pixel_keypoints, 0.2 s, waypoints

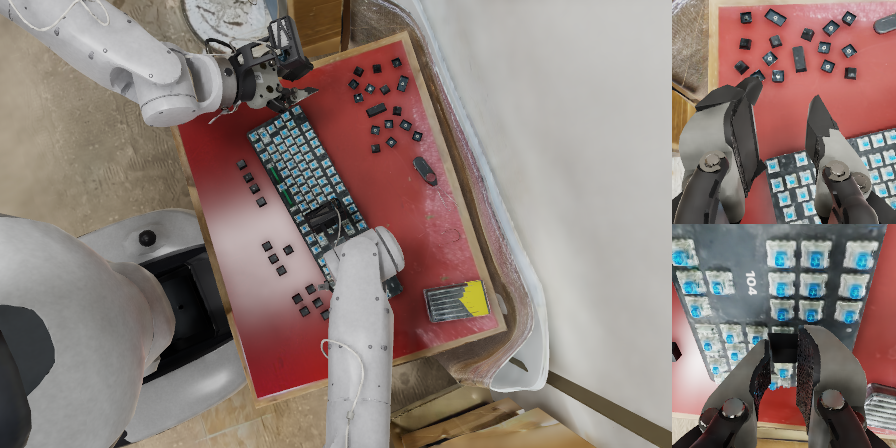R 43 73 999, 0 7 100, 87 -49 3, 14. L -48 -238 875, 79 -18 58, 28 96 -8, 23. Camera 1068, 0 -7 -100

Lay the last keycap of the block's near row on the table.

R514577498508579498518571498 L408292500475305500468273500
